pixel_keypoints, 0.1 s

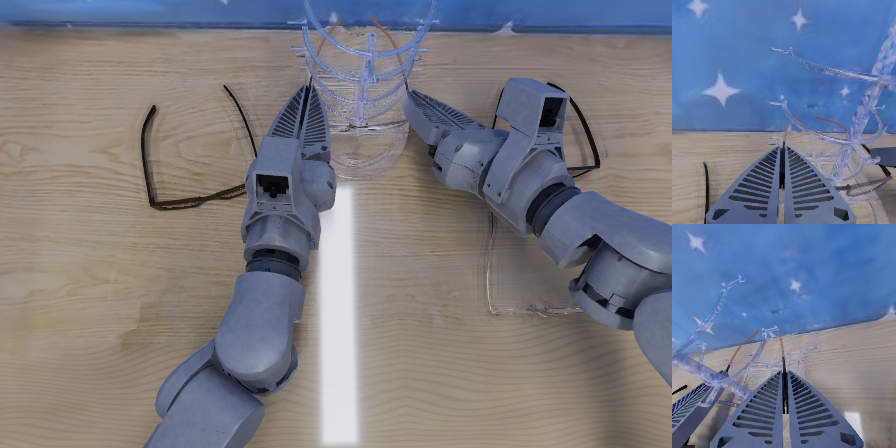R 99 -156 676, -45 -58 68, 87 -11 48, 3. L -36 -163 679, 12 -85 52, 99 8 -8, 3. Camera 703, 1 -15 -99

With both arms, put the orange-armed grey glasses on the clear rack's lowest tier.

R635385501566318497588319506 L458422500486312499459310501
